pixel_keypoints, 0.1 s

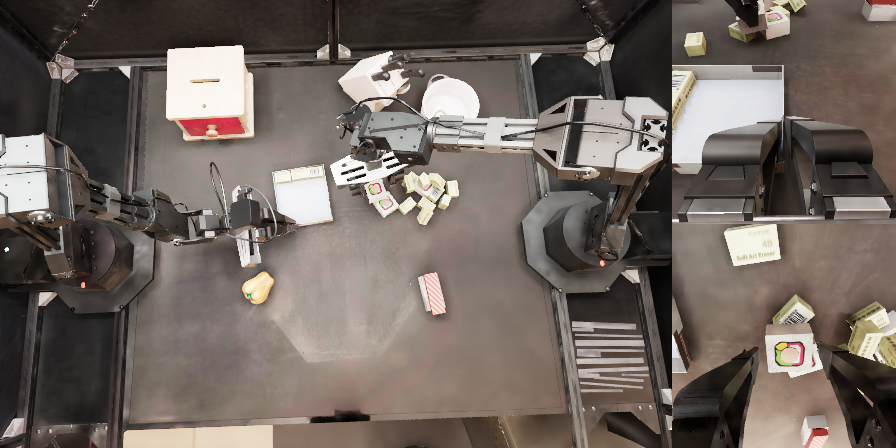R 77 -73 912, 10 32 94, 95 -30 0, 48. L -90 1 911, 89 -4 45, 15 96 -22, 1. Camera 917, 0 -22 -98

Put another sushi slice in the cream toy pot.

R537404498520452498555436499 L396505500456506501455496499
